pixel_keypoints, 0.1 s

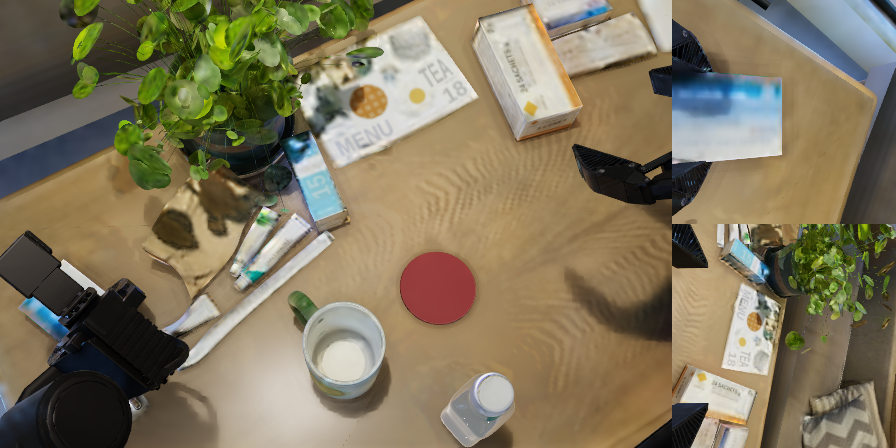R 253 -108 731, -55 -32 77, 72 -65 25, 108. L -283 115 895, -40 5 91, 60 -74 30, 74. Camera 882, 0 -38 -92

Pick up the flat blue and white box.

L267658487281603487227690489
